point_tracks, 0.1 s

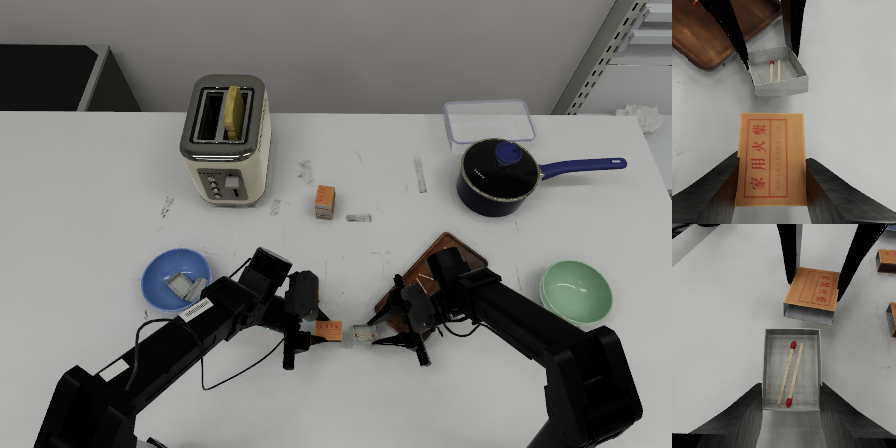R 73 204 877, -86 41 31, -22 -84 50, 33. L -25 195 859, 69 39 61, -2 85 -52, 37. Camera 902, 1 -50 -87
0: (433.8, 310.4, 0.840)
1: (378.4, 346.6, 0.864)
2: (371.0, 319.4, 0.890)
10: (271.6, 312.2, 0.785)
11: (321.7, 345.3, 0.844)
12: (322.7, 315.1, 0.873)

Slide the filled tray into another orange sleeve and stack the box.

0: (433.6, 308.4, 0.848)
1: (378.2, 345.4, 0.863)
2: (370.0, 319.6, 0.888)
10: (274.2, 313.3, 0.784)
11: (324.2, 346.0, 0.843)
12: (325.2, 316.6, 0.872)
